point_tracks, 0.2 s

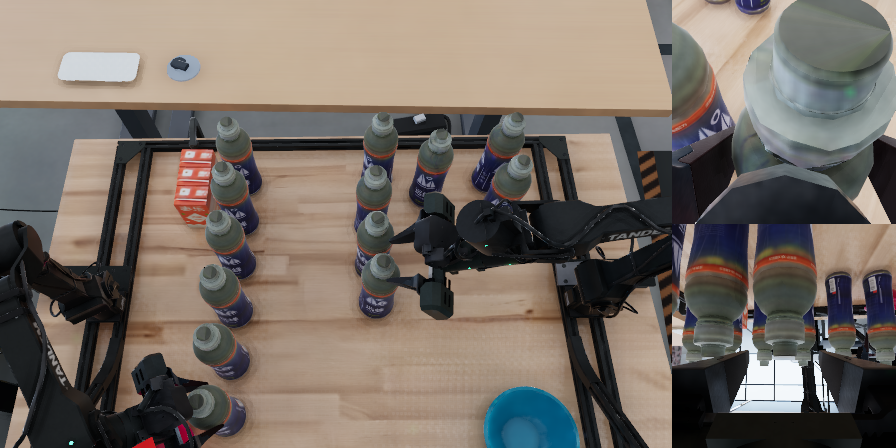R 94 57 832, -82 16 56, -11 90 -42, 63. L -197 282 816, 67 -1 74, 44 81 -39, 64. Camera 1018, -1 -42 -91
0: (468.8, 250.3, 0.766)
1: (397.4, 236.6, 0.850)
2: (394.3, 285.6, 0.815)
10: (133.5, 430.9, 0.727)
11: (217.6, 433.7, 0.800)
12: (198.6, 382.1, 0.832)

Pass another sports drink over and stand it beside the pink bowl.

0: (465.4, 251.5, 0.770)
1: (394.7, 238.2, 0.854)
2: (391.6, 286.4, 0.820)
10: (133.9, 430.7, 0.729)
11: (219.2, 438.0, 0.800)
12: (197.4, 378.3, 0.837)
